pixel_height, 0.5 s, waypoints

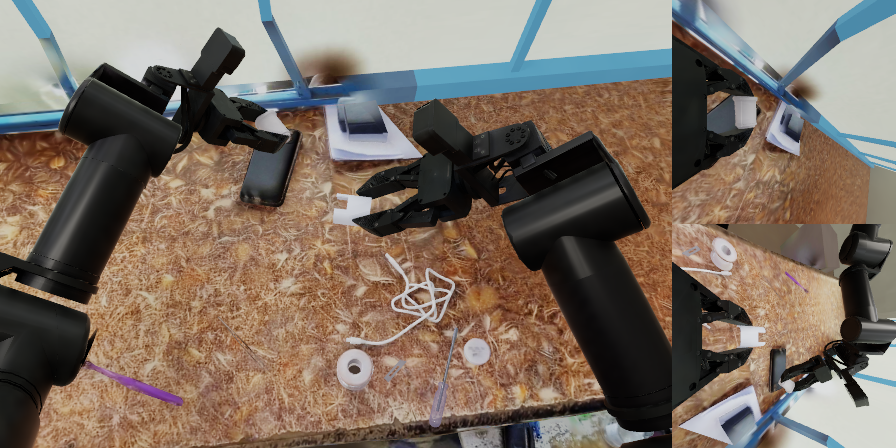R 42 618 346, -74 67 11, 15 0 99, 43. L -112 684 547, 58 72 38, 54 0 -84, 60. Camera 740, 0 89 46, 100 0 0

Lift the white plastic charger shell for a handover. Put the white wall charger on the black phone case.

R365209122500500500457 L276137035500500500460
